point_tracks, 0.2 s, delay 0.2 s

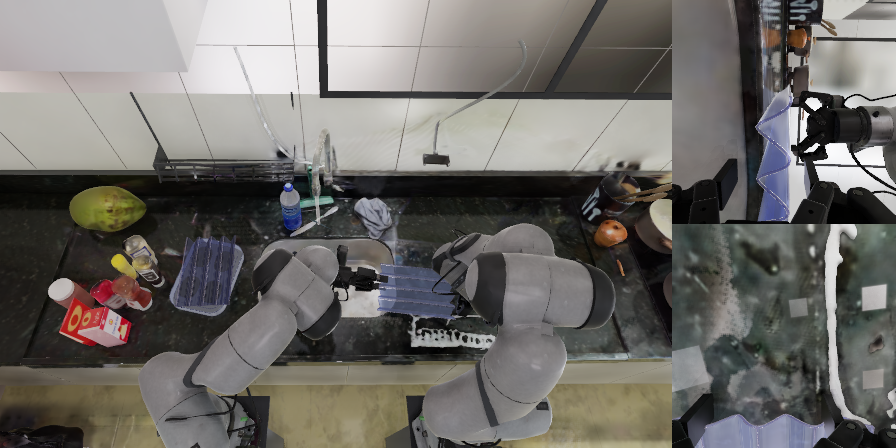R 386 243 1320, -14 50 85, -13 84 -52, 88. L 161 196 1341, 99 13 -6, 1 -52 -85, 60. Camera 1257, 1 -52 -86
0: (470.1, 284.8, 1.218)
1: (454.1, 283.4, 1.348)
2: (455.0, 314.7, 1.291)
10: (348.6, 278.1, 1.349)
11: (386.0, 278.2, 1.307)
12: (383.2, 287.8, 1.375)

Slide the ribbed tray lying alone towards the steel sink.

0: (469.7, 286.1, 1.210)
1: (454.1, 284.2, 1.341)
2: (454.6, 315.8, 1.286)
